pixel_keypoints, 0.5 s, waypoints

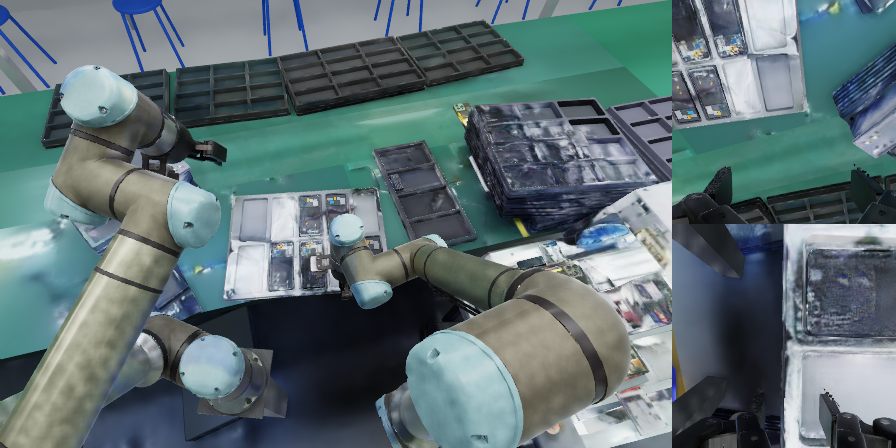R 24 178 1005, 0 53 85, -8 -85 53, 44. L -289 -137 739, 2 6 100, -100 -7 3, 88. Camera 976, 0 -53 -85

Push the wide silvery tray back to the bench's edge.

R509569511509612507507577511
